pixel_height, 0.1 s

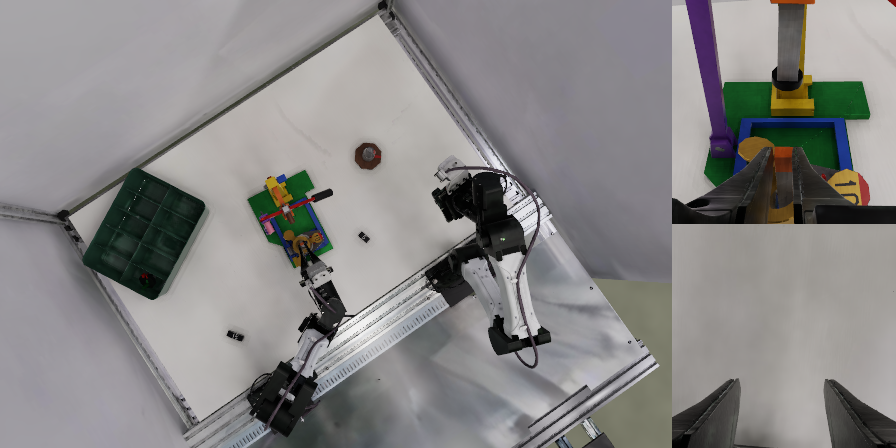R 272 1206 167, -42 75 51, 77 -1 64, 49. L -83 1274 36, -45 1 89, 89 -2 45, 10. Camera 1425, 0 100 8, 100 0 0

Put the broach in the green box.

R445194220500500500501 L301248192501498500490
